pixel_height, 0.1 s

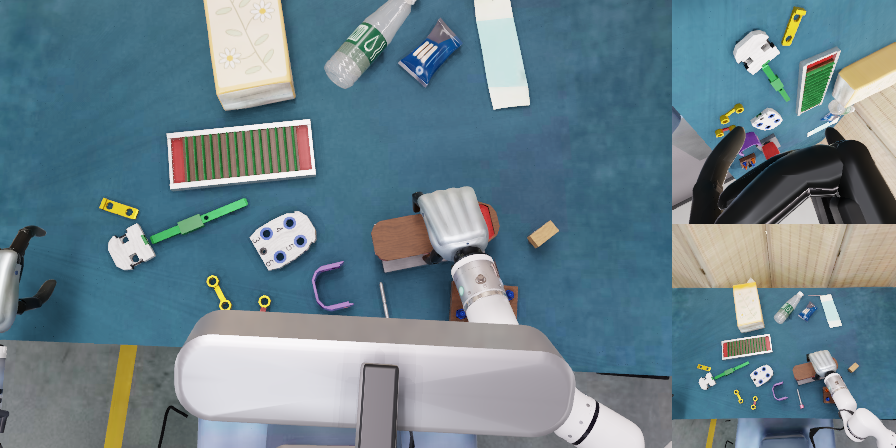R 136 1012 179, -49 87 -10, -19 0 98, 69, tips -28 90 127, -41 144 140, -43 79 92, -54 79 74, -68 84 61. L -414 933 126, 63 67 40, -7 -46 88, 66, tips 36 81 129, 53 140 138, 49 78 87, 63 78 74, 72 83 55. Camera 1117, 0 98 19, 100 0 0

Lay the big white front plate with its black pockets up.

R409230129503496499512t500499501i500501500 L044260184500500500506t500501500r500500500
